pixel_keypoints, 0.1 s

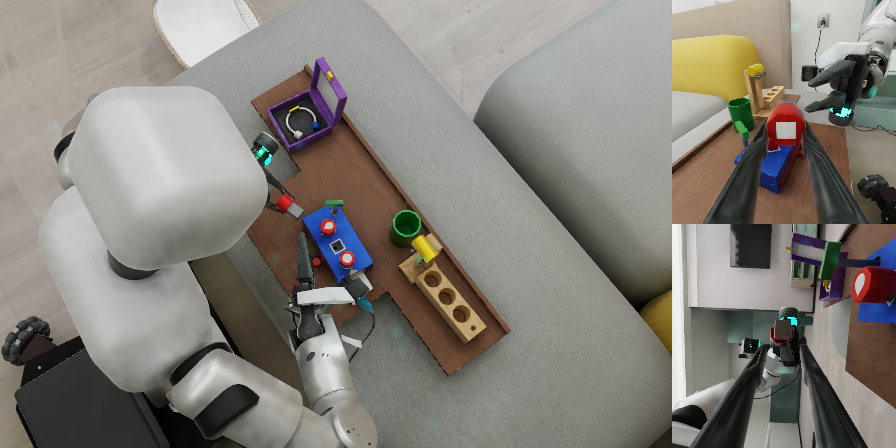R -49 33 1014, -10 -95 29, 5 28 96, 28. L -90 -37 1032, 80 53 -27, -59 78 -21, 26. Camera 1145, 0 -30 -95

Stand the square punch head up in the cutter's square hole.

R489656482474541495484556496 L397403471450477496457463490
